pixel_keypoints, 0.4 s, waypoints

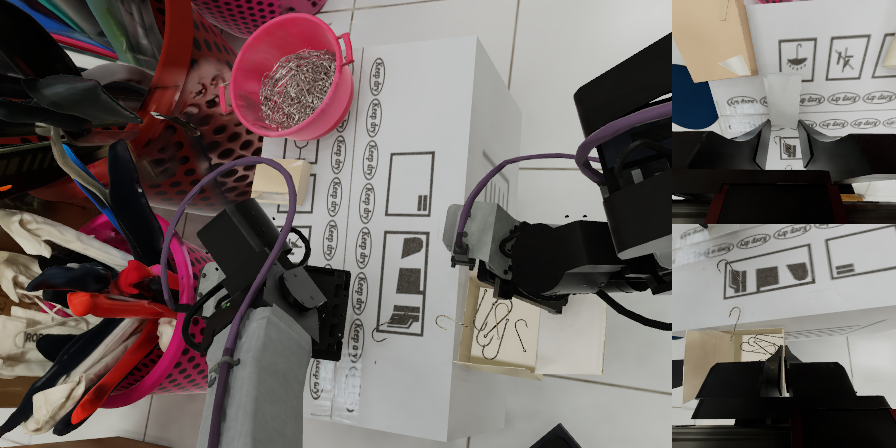R 184 64 734, -53 12 84, 21 -94 27, 2. L -6 107 748, -2 19 98, 13 -97 19, 42. Camera 697, -46 -21 -86

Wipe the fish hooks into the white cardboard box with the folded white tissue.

R757579499664604498666581497 L505642505504639498501665508
